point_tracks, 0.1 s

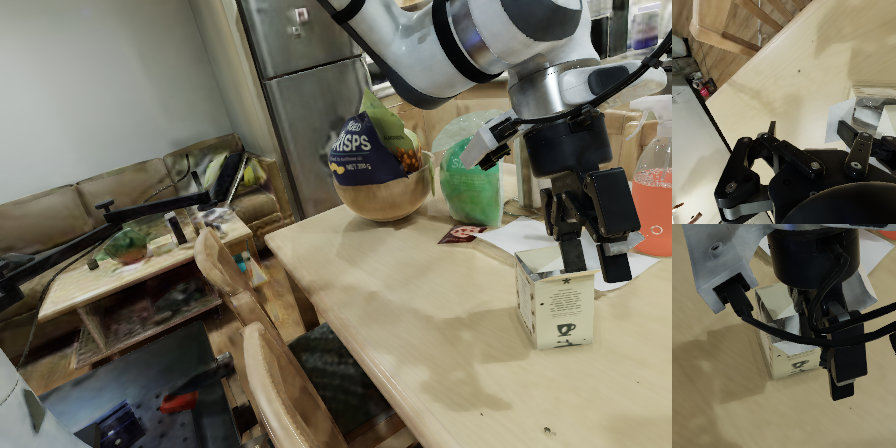R 272 56 407, 18 98 -5, 18 2 98, 88. Camera 416, -23 -89 -39
0: (571.2, 165.8, 0.413)
1: (623.2, 284.3, 0.354)
2: (573.5, 271.9, 0.460)

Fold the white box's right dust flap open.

0: (566.2, 166.5, 0.407)
1: (619.2, 287.5, 0.349)
2: (567.5, 273.4, 0.456)
